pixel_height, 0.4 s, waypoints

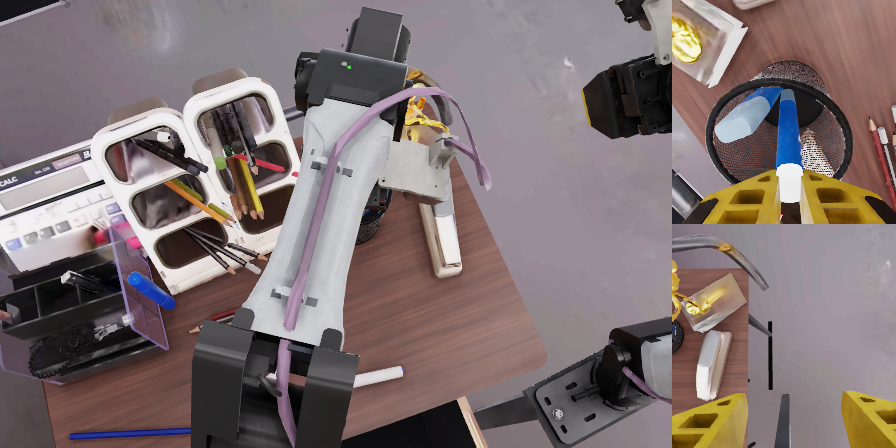R 276 525 326, -19 86 48, 93 1 36, 50. L 20 662 287, 1 99 10, -7 10 -99, 9. Camera 793, 0 94 34, 100 0 0

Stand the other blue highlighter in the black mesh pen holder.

R625092268500500500501 L353194119495500502491
